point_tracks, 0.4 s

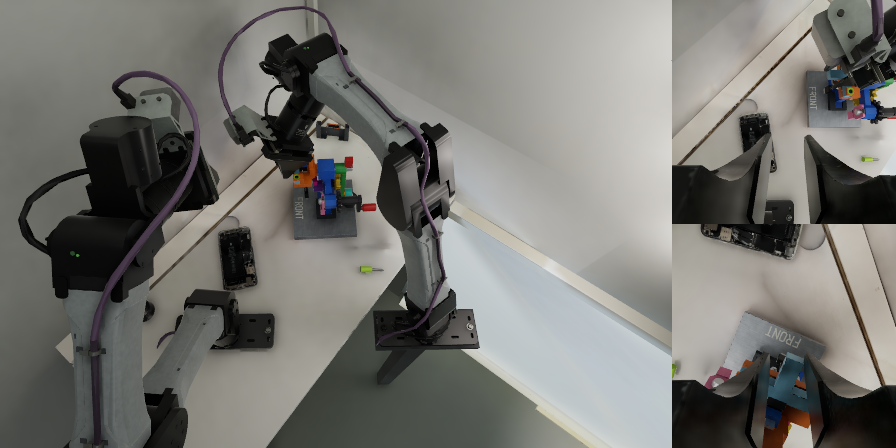R -106 -112 790, -53 61 58, -46 -79 41, 28. L -203 -74 615, 6 -52 85, 99 -9 -13, 26. Camera 837, 1 -47 -88
0: (312.6, 120.5, 0.720)
1: (287.1, 176.2, 0.780)
2: (277.2, 158.3, 0.800)
10: (171.0, 214.9, 0.513)
11: (217.8, 174.3, 0.612)
12: (189.4, 177.6, 0.618)

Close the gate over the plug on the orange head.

0: (308.1, 110.3, 0.693)
1: (281.2, 168.0, 0.754)
2: (272.6, 150.0, 0.774)
10: (171.0, 215.0, 0.513)
11: (217.9, 174.3, 0.612)
12: (189.3, 177.7, 0.618)
